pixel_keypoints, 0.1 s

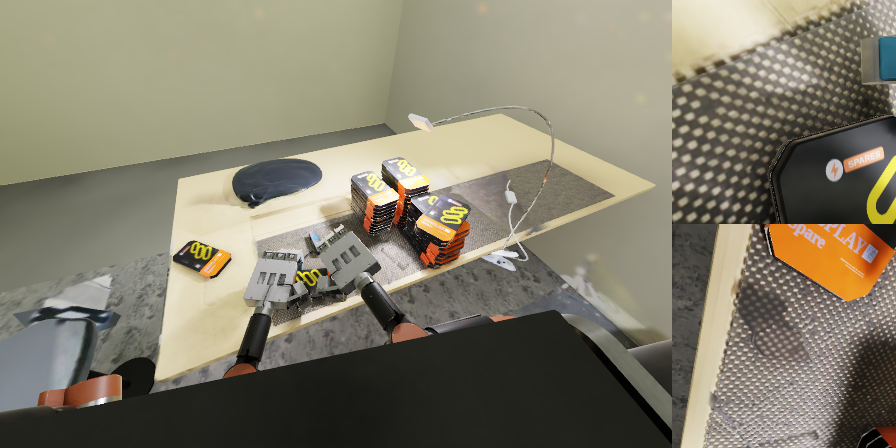R 18 153 642, 30 58 76, -5 80 -59, 106, tips -101 -44 147, -141 -170 142, -113 -188 139, -84 -204 137. L -114 194 673, -1 65 76, -44 -69 58, 76, tips -101 49 144, -127 159 144, -96 170 143, -46 147 130. Base. Head -11 49. Camera 648, 0 -68 -74

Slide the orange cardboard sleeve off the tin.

R493552505507550508506617501t500500500i500500500m500500500r500500500 L456568500456580497466618504t500500500i500500500m500500500r500500500 B500500500
